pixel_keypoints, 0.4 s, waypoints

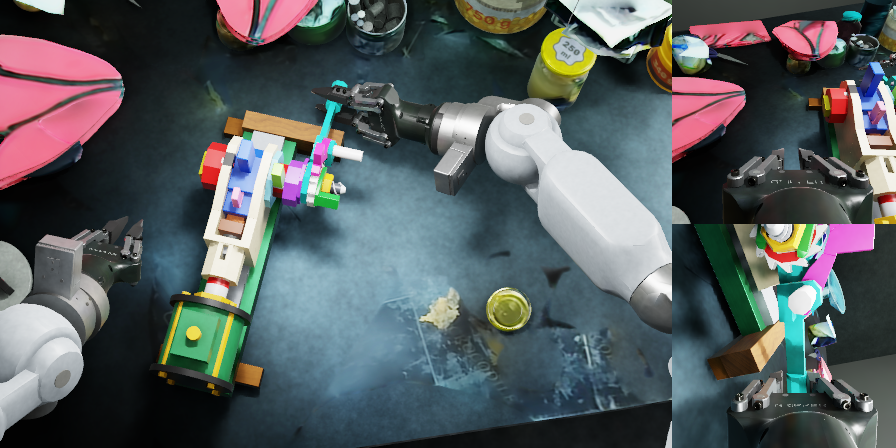R -21 -170 1323, -87 -26 41, -17 -64 -75, 27. L -250 -2 1181, 15 -44 89, 98 20 -7, 18. Camera 1278, 0 -31 -95

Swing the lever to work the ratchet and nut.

R566347507492335506486302510 L262568500310503500285494500
